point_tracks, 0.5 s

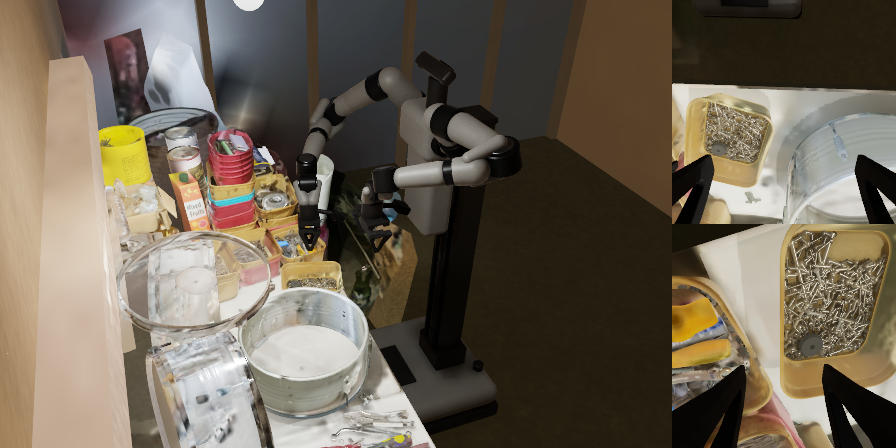R -82 62 1923, 1 92 39, 8 38 -92, 50. L 95 43 1733, -2 80 60, 36 57 -74, 89. Camera 1262, 0 -83 -56
0: (308.6, 207.9, 1.877)
1: (309.2, 239.4, 1.955)
2: (310.2, 248.7, 1.891)
10: (372.5, 204.2, 1.661)
11: (377.9, 251.1, 1.692)
12: (362.3, 228.2, 1.773)

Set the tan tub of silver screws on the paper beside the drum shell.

done
